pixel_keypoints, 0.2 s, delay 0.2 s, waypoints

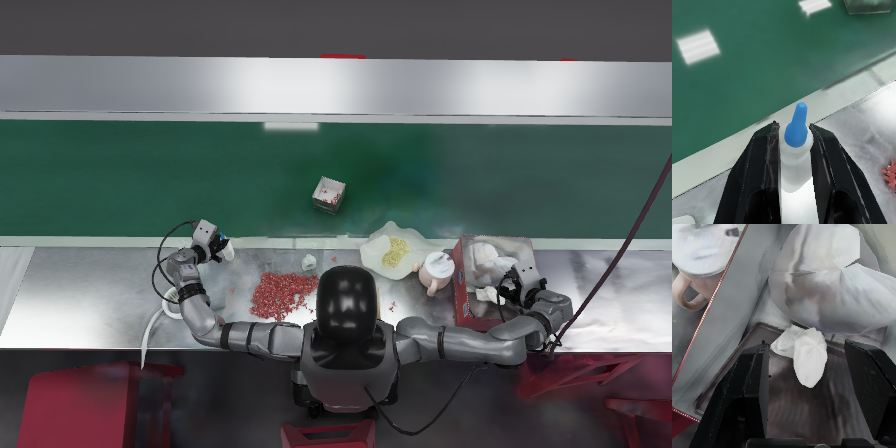R 449 162 1046, -22 -13 97, 94 -29 18, 44. L -324 44 1152, 41 -34 85, 87 43 -25, 16. Camera 1167, 1 -47 -88

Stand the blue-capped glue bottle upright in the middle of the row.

R702613501658598500681586501 L347560506373530512366526506
